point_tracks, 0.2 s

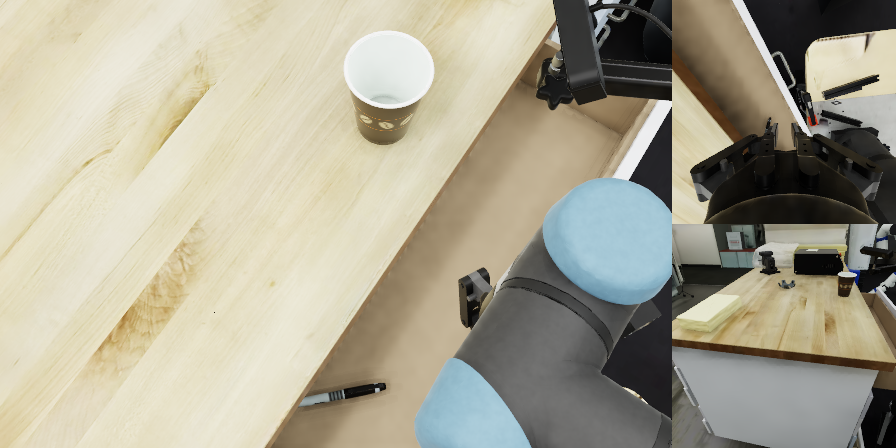R 140 126 723, -8 41 91, 47 82 -33, 22. Camera 963, 0 -38 -93
0: (528.7, 322.8, 0.614)
1: (476.9, 342.0, 0.730)
2: (501.8, 382.6, 0.716)

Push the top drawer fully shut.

0: (542.7, 320.4, 0.624)
1: (484.6, 339.0, 0.739)
2: (510.9, 377.8, 0.727)
